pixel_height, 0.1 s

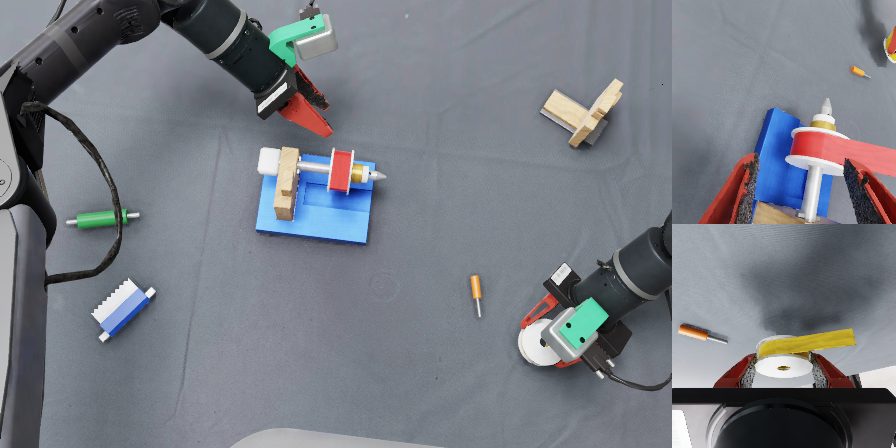R 249 879 62, -48 77 -42, 66 0 -75, 53. L -20 806 312, 67 66 -35, 11 -55 -83, 46. Camera 921, 0 97 22, 100 0 0

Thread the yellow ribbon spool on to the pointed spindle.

R550339045500501500459 L319117115500500500500
